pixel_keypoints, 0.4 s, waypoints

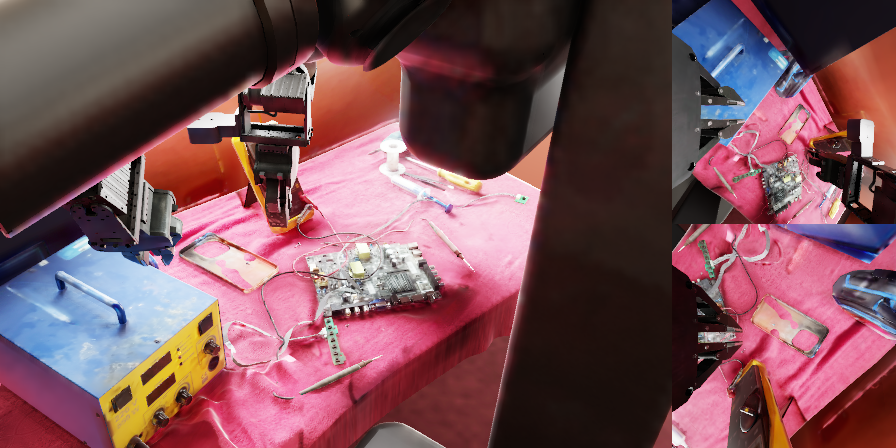R -89 -12 1037, -2 80 60, 12 -59 80, 13. L -216 34 776, -1 41 91, 100 -3 2, 19. Camera 677, 0 -81 -58

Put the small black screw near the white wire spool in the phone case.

R452398515455503513449483515 L292478500339541500302543500
